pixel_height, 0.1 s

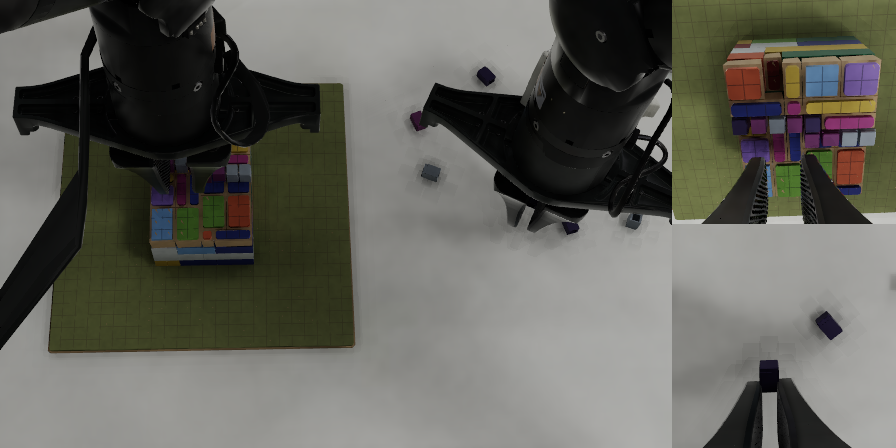R 152 634 300, -2 100 0, 91 2 -41, 6. L -68 605 307, 0 100 -2, 100 0 3, 14. Camera 680, 4 91 41, 100 -4 0

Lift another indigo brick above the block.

R532206046500500500495 L181170073500500500499
